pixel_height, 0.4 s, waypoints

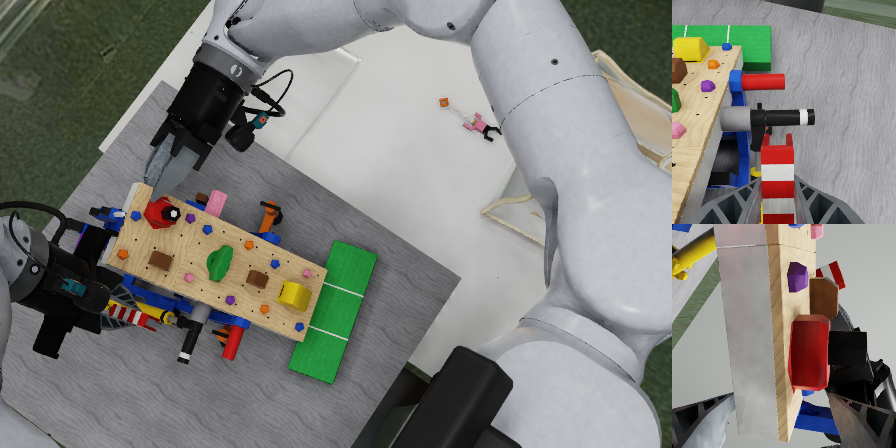R -213 898 254, -51 13 -85, 45 -80 -39, 45. L -238 914 111, 49 85 -19, -33 -1 -94, 15. Camera 1240, 0 97 23, 100 0 0

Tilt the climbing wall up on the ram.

R182189383522479535494 L128315325500500500485
